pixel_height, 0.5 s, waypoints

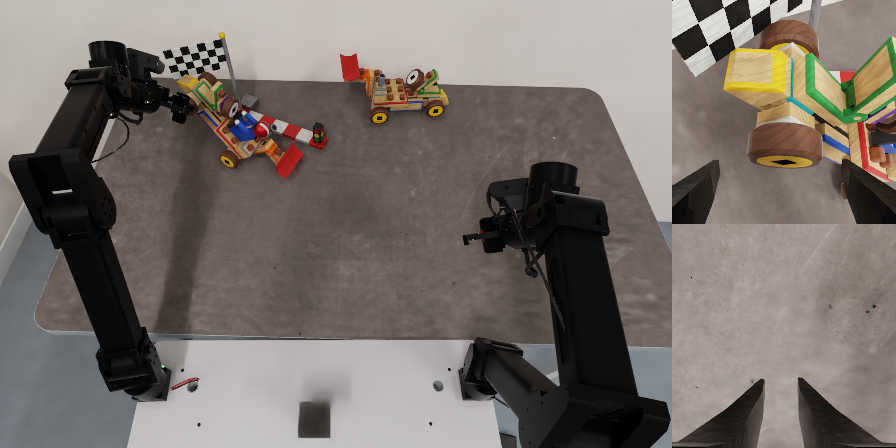R 301 662 375, -5 91 42, 99 -1 14, 19. L -358 660 718, 29 71 64, 91 0 -40, 72. Camera 836, 1 86 52, 100 -1 0

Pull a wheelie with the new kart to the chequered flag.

R494237174500500500499 L163102210500501499501
